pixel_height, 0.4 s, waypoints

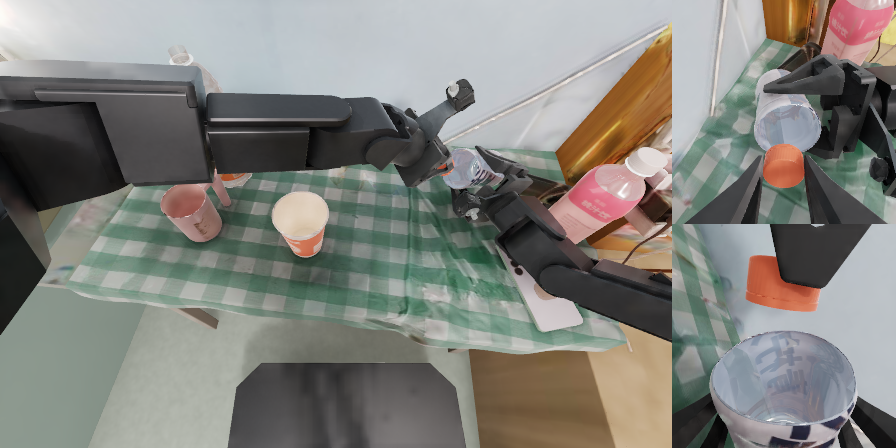R 236 418 360, -39 5 92, 41 -89 22, 70. L 170 370 332, 76 60 25, 31 1 -95, 32. Base. Camera 521, 0 87 50, 100 0 0

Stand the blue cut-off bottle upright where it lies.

R468166102500502501495 L441161149500500500494 B500500500
